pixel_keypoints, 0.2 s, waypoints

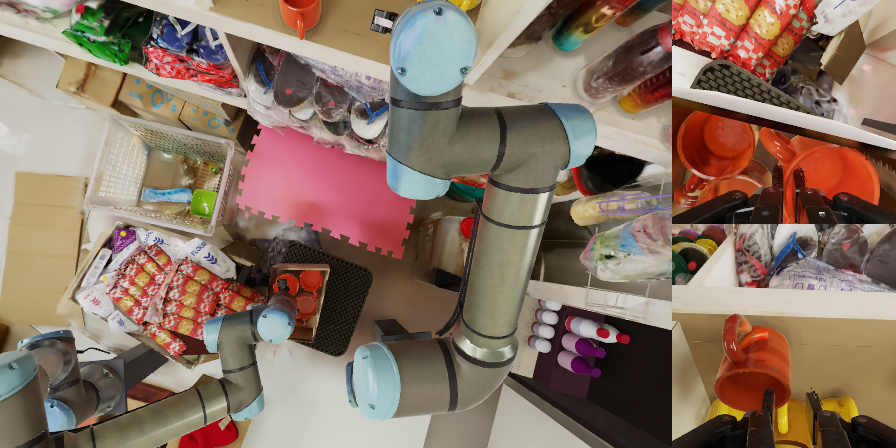R 125 -313 597, 12 -52 85, -97 -26 -3, 27. L -143 214 1098, -5 -1 100, -14 -99 -1, 9. Camera 1202, 4 -6 -100

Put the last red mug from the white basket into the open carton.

R584218500592214500564202500 L449619532452601529452611529
